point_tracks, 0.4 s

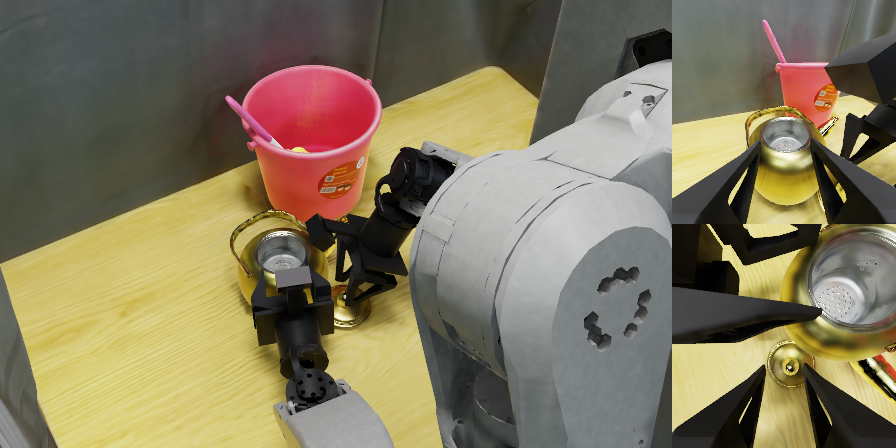R 17 90 1187, -45 72 53, -24 -67 70, 44. L -70 68 1153, -19 -71 68, 98 -14 13, 59. Camera 1014, 0 -65 -76
0: (388.8, 226.9, 1.123)
1: (353.6, 304.4, 1.164)
2: (342.4, 271.7, 1.209)
10: (299.6, 343.7, 1.072)
11: (313.6, 269.1, 1.158)
12: (257.0, 277.7, 1.148)

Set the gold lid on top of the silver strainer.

0: (379.6, 239.5, 1.138)
1: (349.9, 314.7, 1.186)
2: (339.7, 282.6, 1.229)
10: (299.6, 343.7, 1.072)
11: (314.0, 269.0, 1.158)
12: (256.5, 277.8, 1.148)
